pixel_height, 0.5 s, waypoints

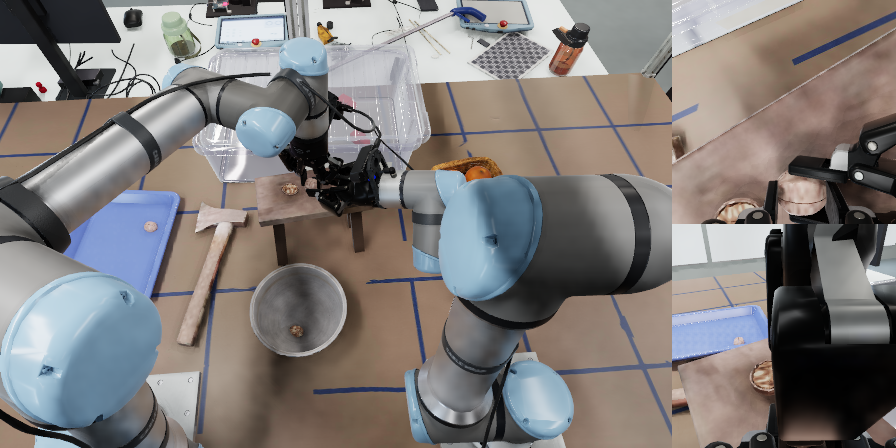R -52 724 540, -88 36 32, 34 0 94, 32. L -57 709 541, -1 100 0, 94 0 -35, 34. Camera 935, -1 85 52, 100 1 0

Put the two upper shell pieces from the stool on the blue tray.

R314187212500500500468 L294168277500500500466
